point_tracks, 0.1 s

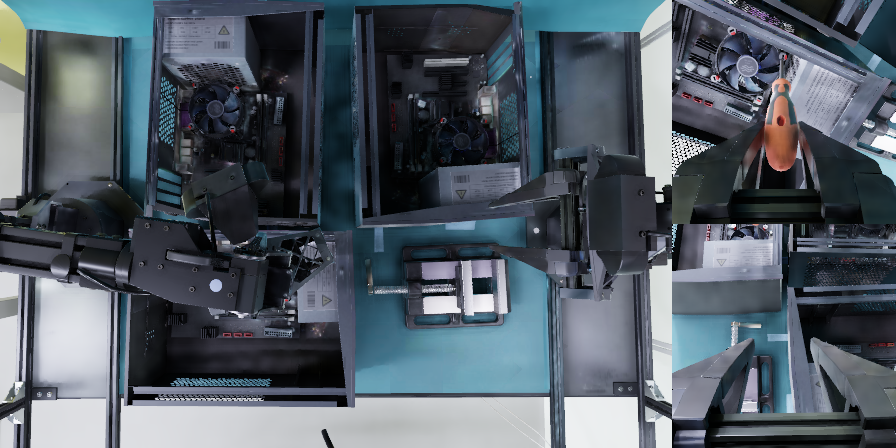R 192 2 476, -72 4 69, -1 -100 5, 42. L -78 57 566, -1 2 100, 92 -40 2, 22. Camera 830, 2 -5 -100
0: (631.4, 221.2, 0.394)
1: (504.8, 252.9, 0.475)
2: (503.4, 198.8, 0.478)
10: (263.9, 275.5, 0.446)
11: (292.3, 260.0, 0.567)
12: (264.1, 272.4, 0.566)

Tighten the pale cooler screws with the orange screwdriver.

0: (631.5, 221.0, 0.393)
1: (505.0, 252.9, 0.475)
2: (503.5, 198.5, 0.478)
10: (268.2, 275.3, 0.450)
11: (287.9, 263.1, 0.570)
12: (274.5, 269.0, 0.569)
